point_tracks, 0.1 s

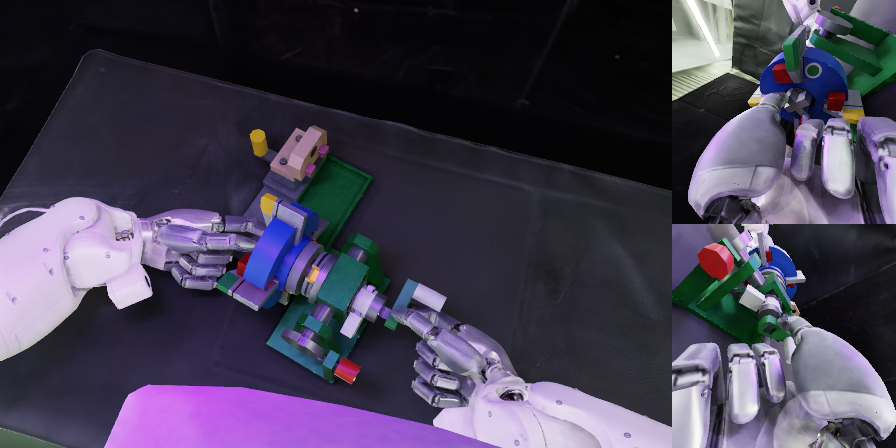R 78 111 699, -85 -45 27, -18 -23 -96, 23, tips -43 -78 198, -41 -110 199, -21 -75 99, -2 -79 92, 15 -87 82. L -102 31 743, 91 28 -31, 33 0 95, 39, tips -49 73 199, -48 124 200, -20 75 102, 0 77 96, 19 83 84. Camera 796, 0 -40 -92
0: (489.7, 363.7, 0.667)
1: (400.7, 315.2, 0.720)
2: (398.1, 312.5, 0.678)
3: (-0.043, -0.078, 0.198)
4: (-0.041, -0.110, 0.199)
5: (-0.021, -0.075, 0.099)
6: (-0.002, -0.079, 0.092)
7: (0.015, -0.087, 0.082)
10: (182.5, 222.2, 0.780)
11: (268.0, 246.7, 0.771)
12: (247.2, 248.6, 0.715)
13: (-0.049, 0.073, 0.199)
14: (-0.048, 0.124, 0.200)
15: (-0.020, 0.075, 0.102)
16: (0.000, 0.077, 0.096)
17: (0.019, 0.083, 0.084)

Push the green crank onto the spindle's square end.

0: (487.2, 362.4, 0.668)
1: (397.7, 313.5, 0.709)
2: (396.4, 312.1, 0.690)
10: (182.5, 222.3, 0.781)
11: (261.5, 247.4, 0.752)
12: (254.5, 248.0, 0.733)
16: (0.000, 0.077, 0.095)
